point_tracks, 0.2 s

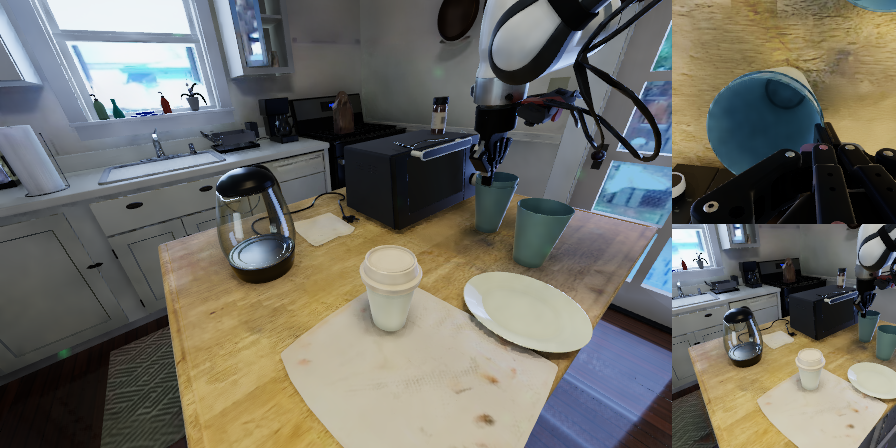R 348 -101 594, 19 83 53, -79 45 -42, 2. Camera 353, -7 -88 -46
0: (494.5, 126.3, 0.531)
1: (490.0, 178.2, 0.599)
2: (484.8, 181.8, 0.589)

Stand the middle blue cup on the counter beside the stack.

0: (496.6, 118.2, 0.523)
1: (491.6, 172.0, 0.590)
2: (486.7, 175.2, 0.582)
